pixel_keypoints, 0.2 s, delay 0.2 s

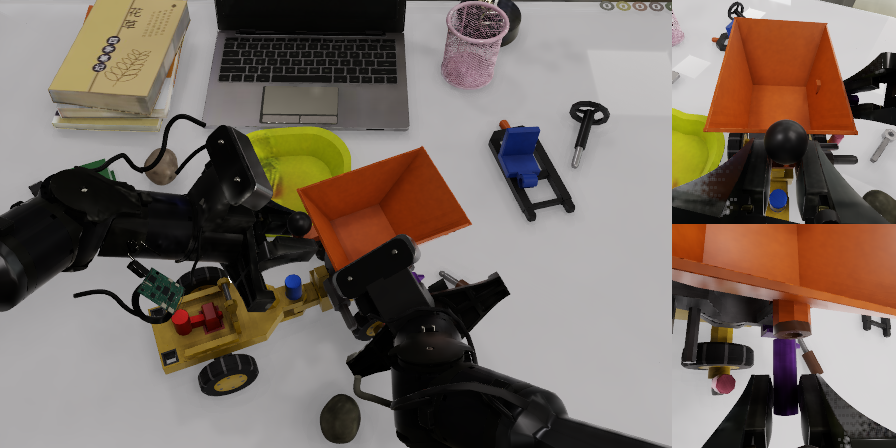R 89 83 695, 10 -17 98, 84 -51 -17, 15. L -39 12 668, 78 8 62, 35 77 -53, 14. Camera 726, 0 -56 -83

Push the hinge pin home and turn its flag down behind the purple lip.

R588668510576617506592601510 L348506500464530506457507495
